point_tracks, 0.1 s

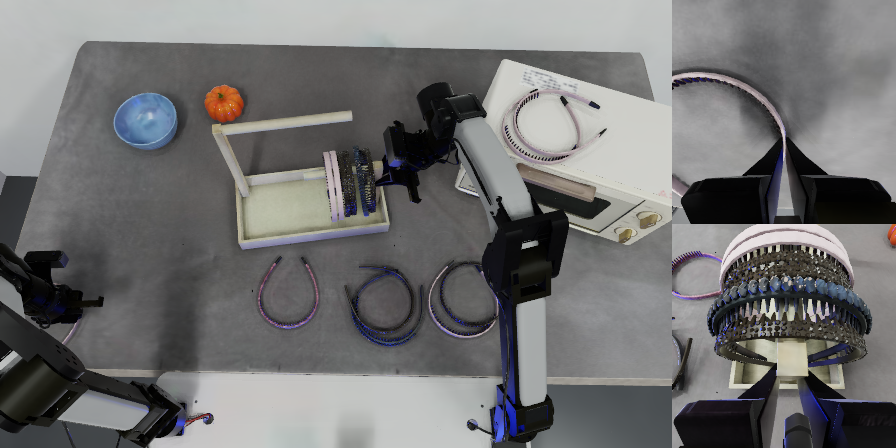R 82 -87 935, -64 37 67, -13 -91 38, 15. L -498 175 921, 2 38 92, 100 -3 -1, 2. Camera 929, -1 -38 -93
0: (425.1, 150.1, 0.854)
1: (379.7, 187.2, 0.929)
2: (376.8, 171.6, 0.942)
10: (40.2, 300.4, 0.810)
11: (82.6, 314.8, 0.920)
12: (71.2, 315.1, 0.921)

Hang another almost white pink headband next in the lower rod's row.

0: (425.2, 150.0, 0.854)
1: (379.0, 183.8, 0.931)
2: (377.3, 174.8, 0.939)
10: (37.3, 299.7, 0.802)
11: (79.6, 314.6, 0.913)
12: (69.1, 315.0, 0.913)
